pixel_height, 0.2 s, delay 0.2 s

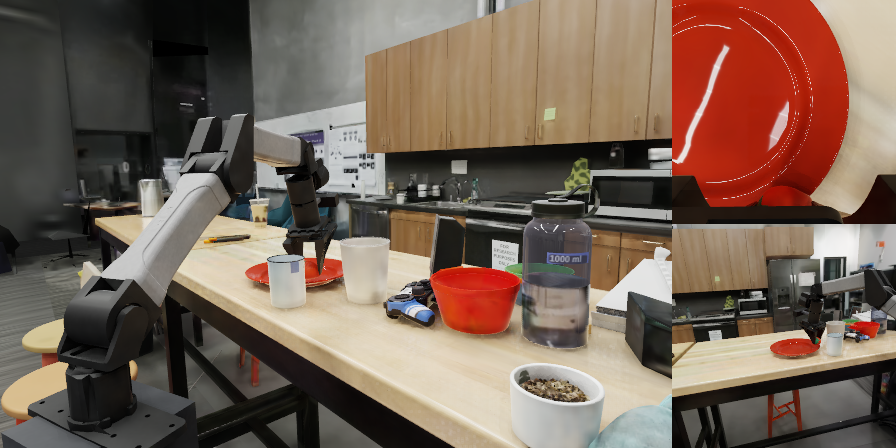R -66 218 922, 13 96 26, 95 -4 -32, 43. Camera 268, 0 13 99, 100 3 0

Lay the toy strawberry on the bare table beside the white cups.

R310267062490499503490
